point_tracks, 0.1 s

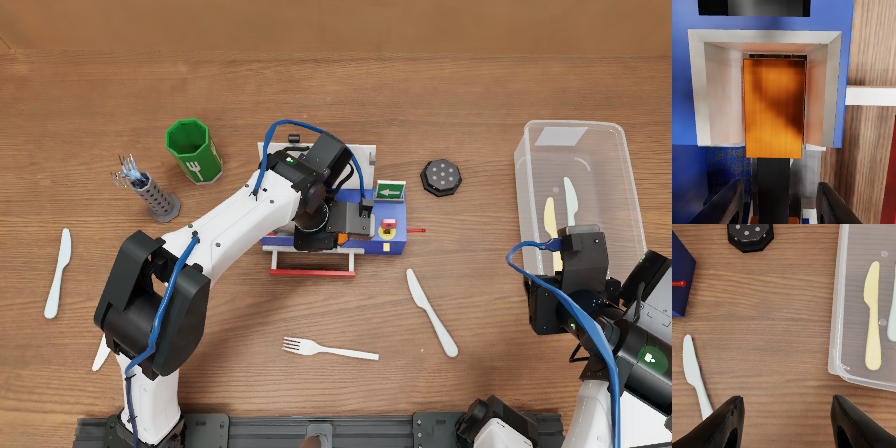R 289 79 661, -5 -24 97, 100 -9 3, 43. L -18 23 855, 20 36 91, -4 93 -36, 36. Camera 861, -1 -35 -94
0: (593.1, 318.0, 0.545)
1: (521.4, 282.5, 0.660)
2: (565.8, 278.3, 0.662)
10: (309.0, 211.7, 0.746)
11: (325.1, 251.8, 0.845)
12: (326.4, 222.5, 0.865)

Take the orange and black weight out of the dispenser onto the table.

0: (593.0, 318.0, 0.545)
1: (521.0, 282.6, 0.660)
2: (565.9, 278.4, 0.662)
10: (309.7, 211.5, 0.747)
11: (325.3, 250.0, 0.847)
12: (326.4, 223.9, 0.865)
